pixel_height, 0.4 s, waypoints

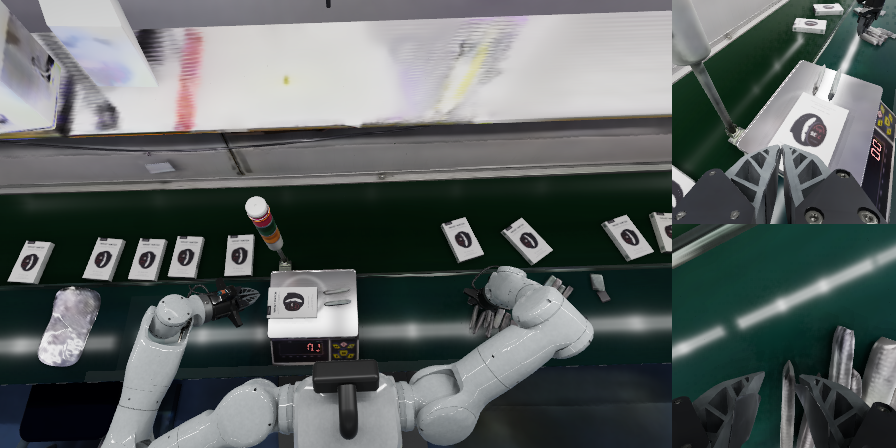R 472 1236 241, 0 100 0, 91 0 -41, 31. L -256 1028 236, 64 67 37, 50 0 -87, 0. Camera 1267, -1 91 41, 100 2 0

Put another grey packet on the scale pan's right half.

R475310023500500500501 L256295239500500500500
